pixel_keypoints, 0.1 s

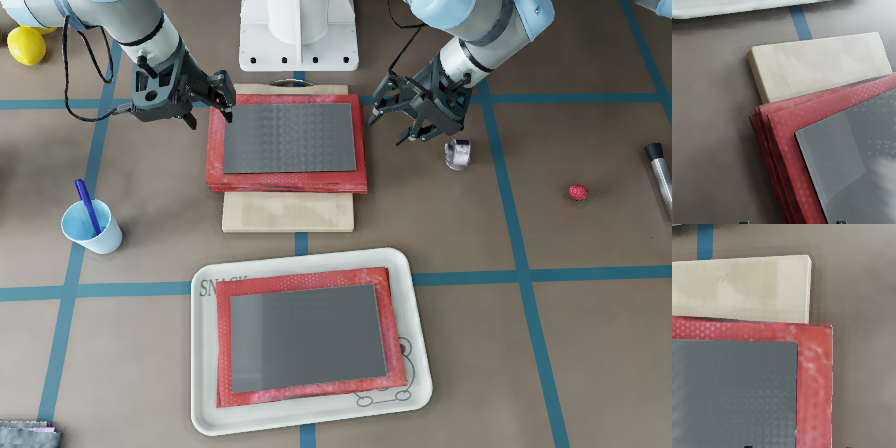R -220 -183 836, 22 40 89, -98 13 18, 66. L 90 -170 857, -55 39 74, -80 -50 -34, 60. Camera 799, 5 -41 -91

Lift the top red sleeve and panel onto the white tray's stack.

R341277500398340501355352500 L583296504517336489548364505
